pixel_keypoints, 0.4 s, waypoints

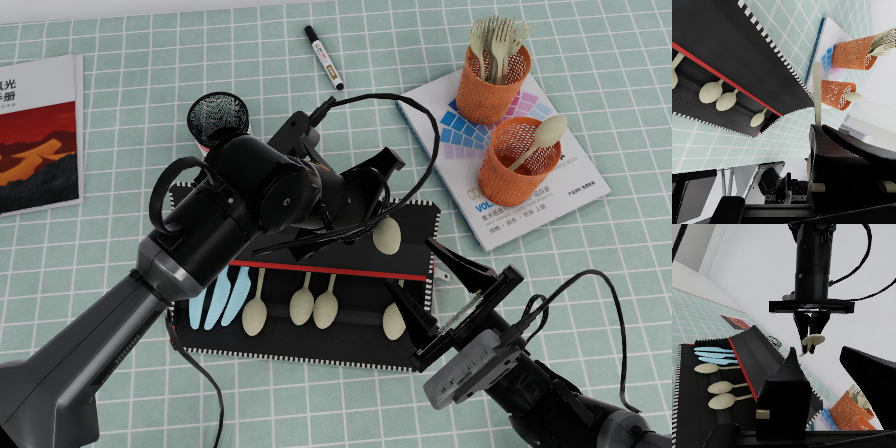R 82 47 588, -68 -70 19, 64 -70 -31, 54. L 42 -11 622, 49 10 87, 67 -67 -30, 6. Camera 785, -1 -38 -92

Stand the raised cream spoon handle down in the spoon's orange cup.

R635650509528560507579483506 L482464500545477501532496499
